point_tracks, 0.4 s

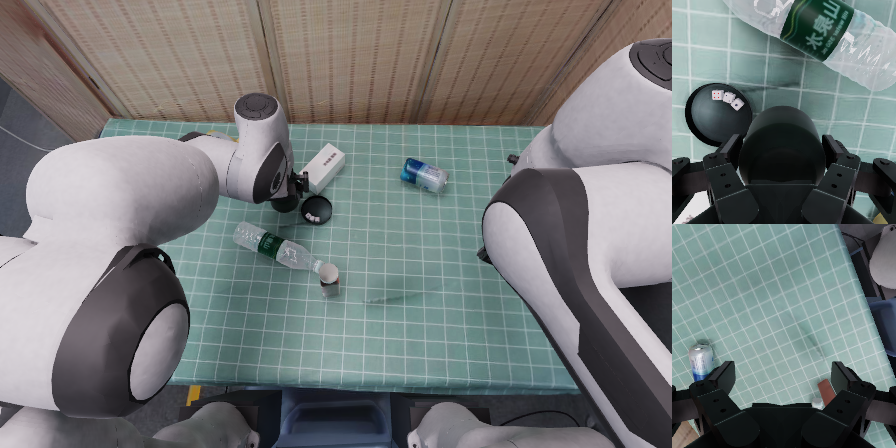R 244 9 554, 1 37 93, -47 83 -32, 85. L -131 -71 890, -1 37 93, -100 4 -2, 68. Camera 889, -1 -37 -93
0: (533.9, 195.8, 0.442)
1: (505.5, 202.5, 0.571)
2: (483.3, 259.3, 0.537)
10: (275.7, 170.6, 0.778)
11: (265.0, 196.1, 0.889)
12: (300.9, 194.9, 0.891)

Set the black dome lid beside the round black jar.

0: (533.7, 195.9, 0.442)
1: (505.4, 202.6, 0.571)
2: (483.2, 259.4, 0.537)
10: (262.8, 180.5, 0.820)
11: (262.6, 203.2, 0.931)
12: (281.4, 202.3, 0.932)
